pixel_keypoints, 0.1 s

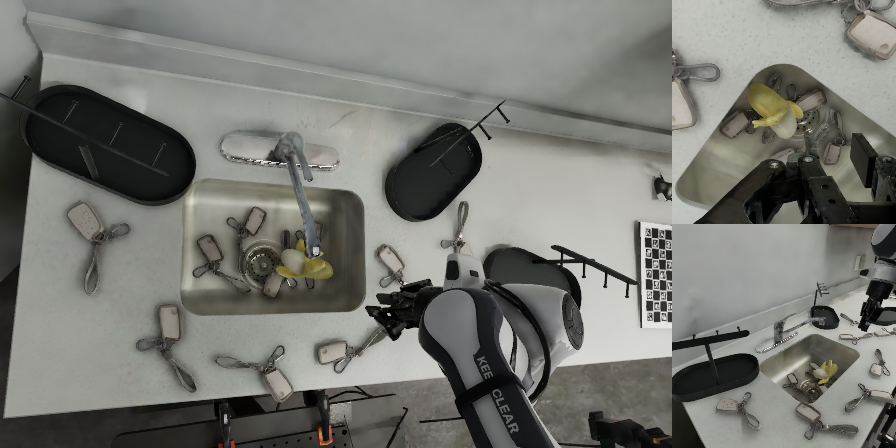R 78 150 795, -62 9 78, -63 53 -57, 31. Camera 1018, 36 -16 -92

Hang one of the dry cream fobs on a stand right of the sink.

R624599586573575563563609567
